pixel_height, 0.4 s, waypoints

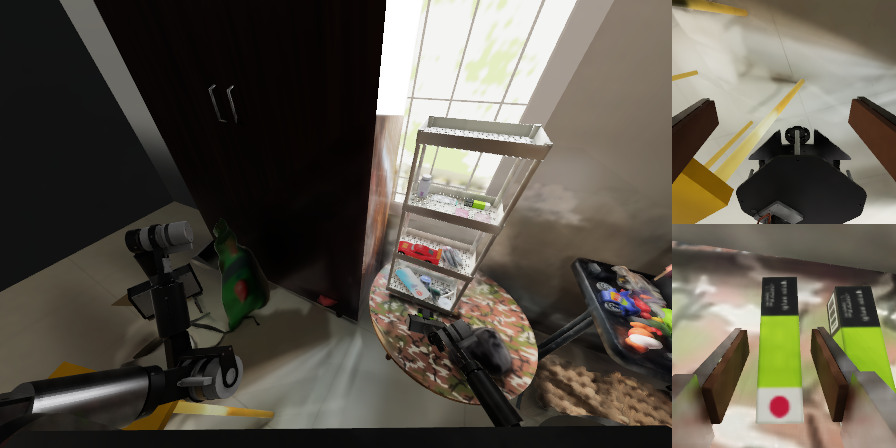R 364 944 497, 19 72 67, 96 0 -27, 36. L -471 631 341, -1 99 -10, 74 8 66, 74. Base. Camera 966, -1 63 78, 100 2 0

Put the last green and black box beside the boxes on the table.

R426314074501498500499 L185317335 B500500500
